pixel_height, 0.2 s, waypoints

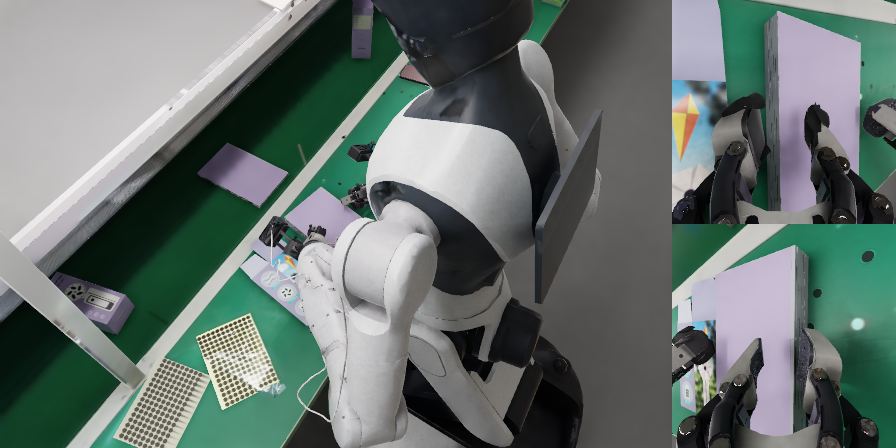R 31 1095 806, -77 63 11, 56 57 60, 31. L -71 1099 696, -17 63 76, 56 -57 60, 32. Camera 1148, 0 83 56, 100 0 0

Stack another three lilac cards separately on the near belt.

R347202048500500500499 L309236046500500500499
